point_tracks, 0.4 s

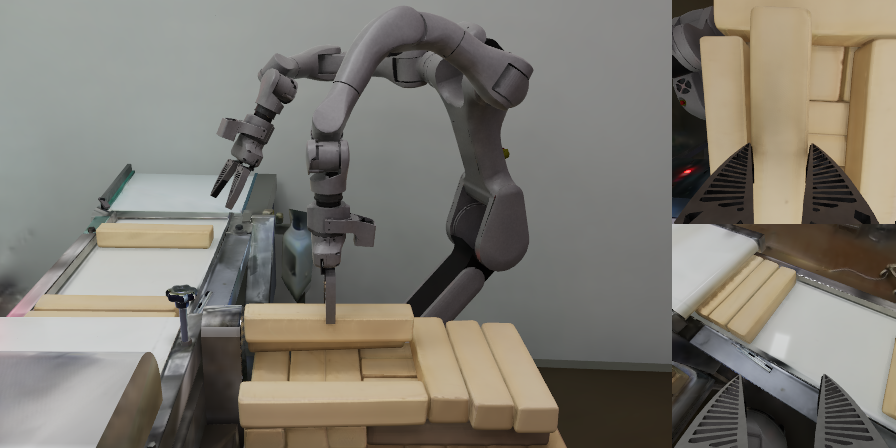R -304 -68 1992, -45 89 6, -49 -31 82, 98. L -14 181 1591, 0 94 35, 6 35 -94, 73. Camera 876, 0 -94 -34
0: (242.2, 158.4, 1.985)
1: (230.7, 204.9, 1.944)
2: (214.6, 192.6, 2.040)
10: (329.4, 256.9, 1.549)
11: (330.7, 318.9, 1.547)
12: (328.4, 299.1, 1.635)

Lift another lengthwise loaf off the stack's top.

0: (254.1, 161.9, 1.936)
1: (246.0, 209.9, 1.893)
2: (224.3, 197.9, 1.984)
10: (330.0, 256.0, 1.548)
11: (331.6, 317.6, 1.547)
12: (329.3, 298.9, 1.630)
